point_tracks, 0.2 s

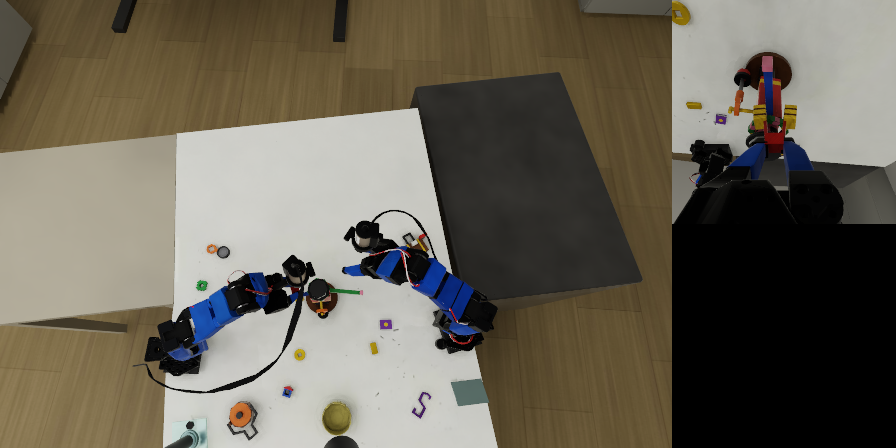R 41 65 713, -56 -6 83, 53 -79 30, 44. L -89 125 725, 47 8 88, -36 -89 28, 15. Camera 894, -1 -33 -94
0: (399.1, 266.5, 0.614)
1: (348.1, 270.2, 0.704)
2: (364.6, 243.9, 0.723)
10: (251.9, 291.0, 0.620)
11: (289.4, 278.0, 0.730)
12: (295.0, 294.2, 0.720)

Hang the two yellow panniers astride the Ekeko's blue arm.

0: (399.0, 266.6, 0.614)
1: (348.1, 270.3, 0.704)
2: (364.5, 244.1, 0.723)
10: (254.3, 293.4, 0.620)
11: (292.4, 284.1, 0.729)
12: (295.5, 293.5, 0.723)
